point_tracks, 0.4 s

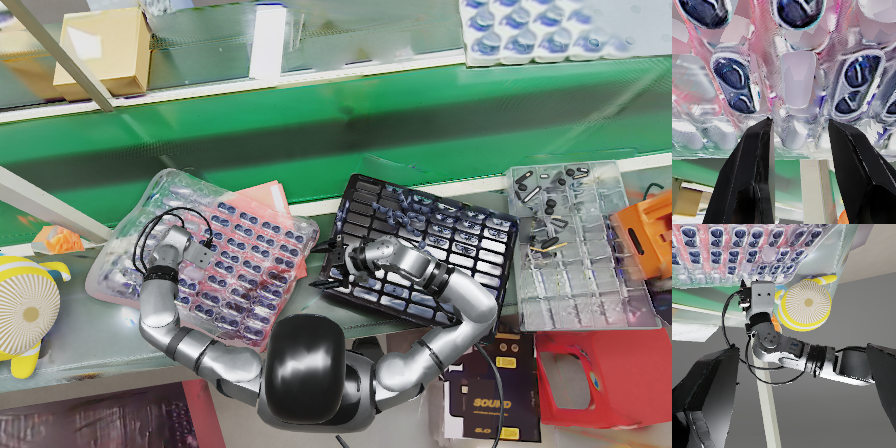R -47 91 896, -86 20 47, -4 90 -44, 69. L -413 58 1078, -38 13 92, -40 87 -29, 30. Camera 1139, 0 -30 -95
0: (364.5, 258.2, 0.841)
1: (315.0, 247.7, 0.916)
2: (312.6, 287.5, 0.877)
10: (175.2, 242.7, 0.968)
11: (168.7, 255.7, 1.070)
12: (178.7, 238.3, 1.085)

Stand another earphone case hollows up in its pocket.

0: (364.5, 258.2, 0.841)
1: (315.0, 247.6, 0.916)
2: (312.5, 287.6, 0.877)
10: (178.8, 244.8, 0.989)
11: (170.8, 257.2, 1.091)
12: (180.1, 240.3, 1.105)
